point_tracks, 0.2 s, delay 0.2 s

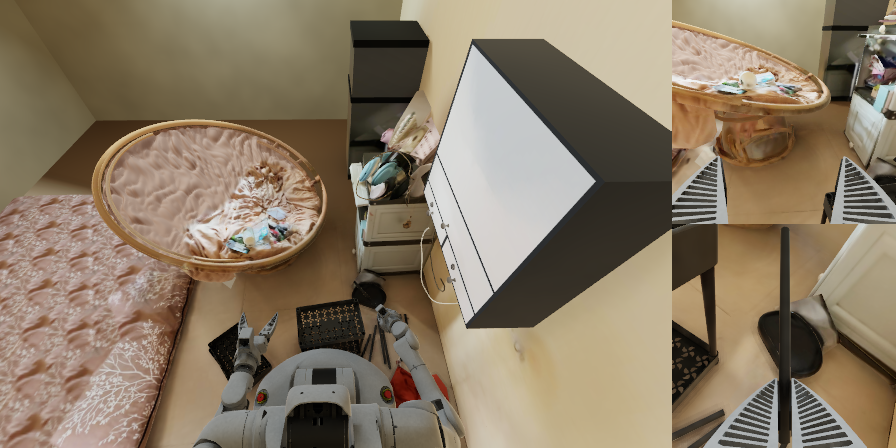R 233 453 1493, -13 3 99, 75 -65 11, 11. L -296 358 1137, -2 -45 89, 100 -1 1, 119. Camera 1652, 1 -65 -76
0: (388.4, 319.1, 1.374)
1: (379.0, 314.2, 1.491)
2: (383.4, 310.0, 1.495)
10: (253.2, 340.3, 1.030)
11: (278.2, 315.3, 1.138)
12: (242.6, 315.7, 1.136)

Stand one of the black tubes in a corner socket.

0: (380.1, 305.4, 1.342)
1: (369.5, 296.7, 1.456)
2: (371.2, 293.1, 1.455)
